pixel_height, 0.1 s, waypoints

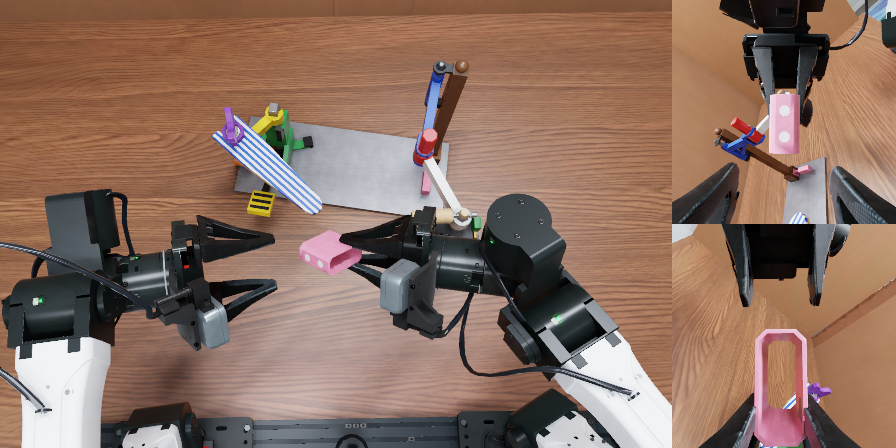R 20 612 179, -97 19 18, -1 -71 70, 23. L -77 595 159, 97 17 20, 2 71 -70, 51. Camera 912, 0 95 33, 100 0 0

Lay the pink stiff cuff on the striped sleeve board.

R351252299499500501477 L266263316499500500501
